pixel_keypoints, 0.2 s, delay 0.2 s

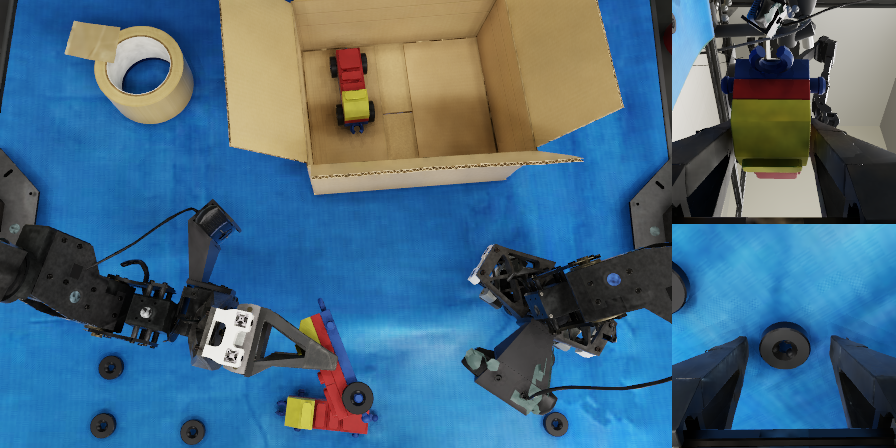R 221 97 666, -1 21 98, -82 -55 11, 42. L -16 124 511, 98 22 -3, 2 -21 -98, 31. Camera 681, 2 -21 -98

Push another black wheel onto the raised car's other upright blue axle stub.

R719607505693631506667605502 L361653504482697518483696496
